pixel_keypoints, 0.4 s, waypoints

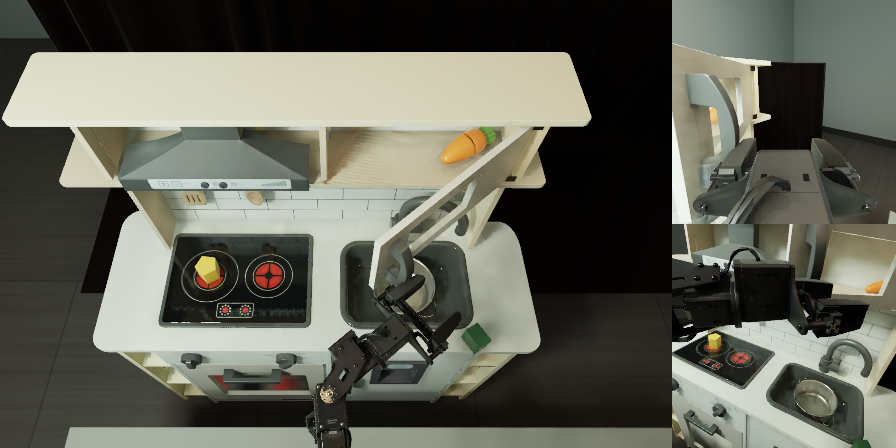R 116 94 573, 78 -58 24, 63 67 -39, 50. Camera 837, 0 -51 -86

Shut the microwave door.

R508661530545531555592581562
